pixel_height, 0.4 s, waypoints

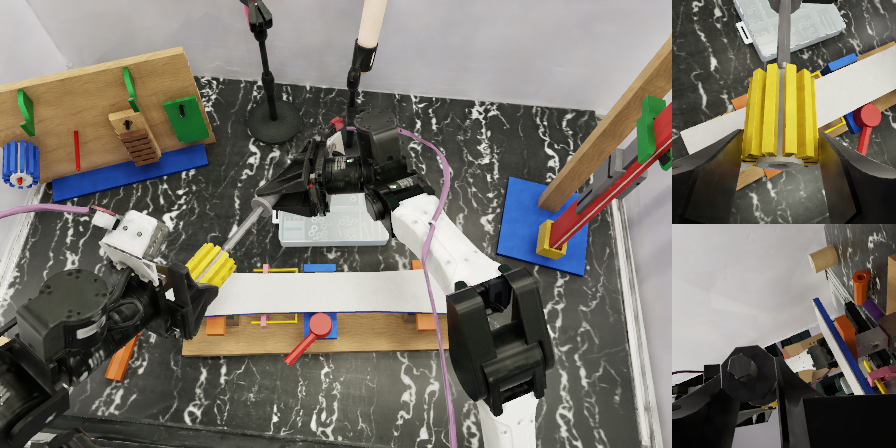R -93 690 362, -98 19 4, 17 92 -35, 22. L -177 638 206, 47 47 74, 88 -21 -43, 54. Camera 893, 1 91 41, 100 -1 0

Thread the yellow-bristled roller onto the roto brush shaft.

R269195203500500500478 L199276252501500499459
